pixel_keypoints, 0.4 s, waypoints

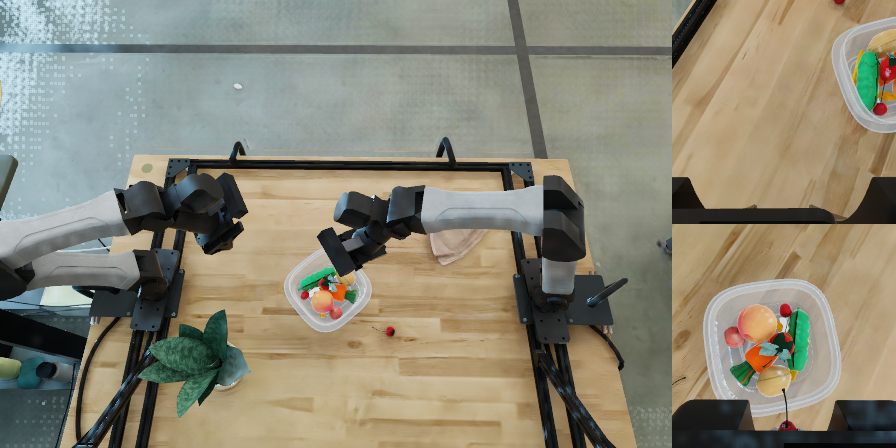R 52 71 967, -42 49 76, -50 -83 26, 15. L -251 33 974, 46 16 87, 42 82 -38, 45. Camera 1035, -1 -42 -91

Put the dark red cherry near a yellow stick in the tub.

R511502557501558545493551539 L348509499394538500385506498
